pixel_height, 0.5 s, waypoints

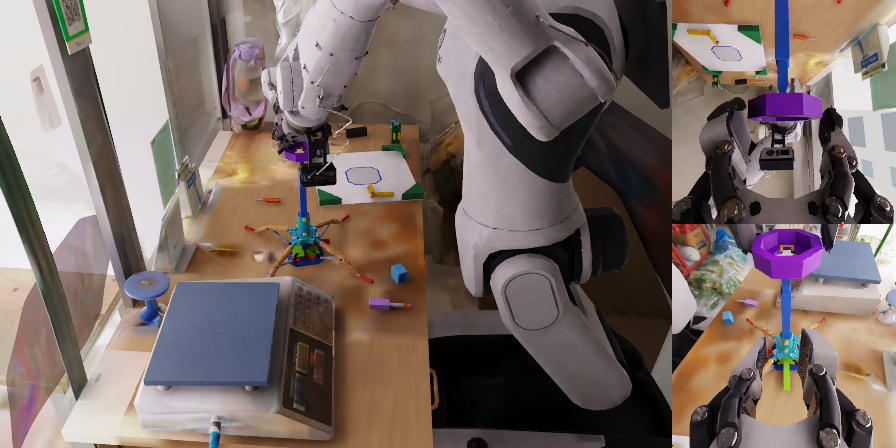R -84 603 1123, 18 26 -95, -98 0 -19, 32. L -72 547 1041, -12 78 61, -98 -1 -18, 67. Camera 825, 0 58 82, 100 0 0

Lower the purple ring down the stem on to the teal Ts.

R297152223500500500499 L303198156500500500480
